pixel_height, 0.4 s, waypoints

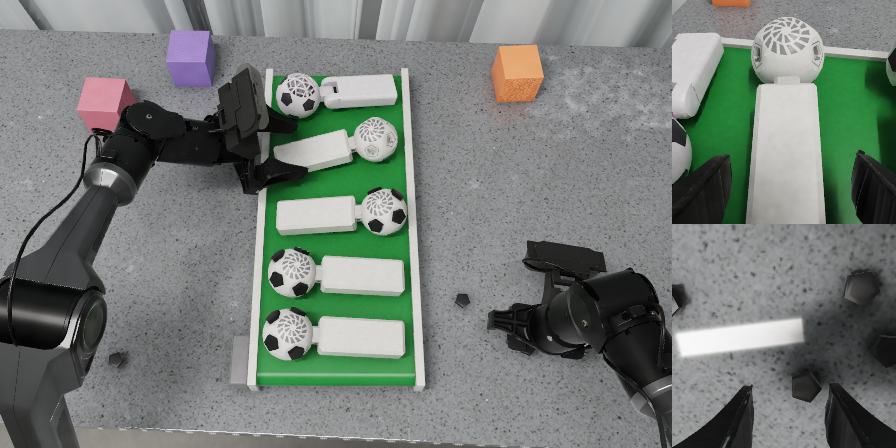R 239 806 218, -7 99 13, 99 9 -14, 38. L -67 763 471, 82 54 19, 20 3 -98, 68. Camera 850, -1 91 42, 100 1 0

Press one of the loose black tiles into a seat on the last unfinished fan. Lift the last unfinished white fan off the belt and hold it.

R537344032495499493498 L292143094502498499500
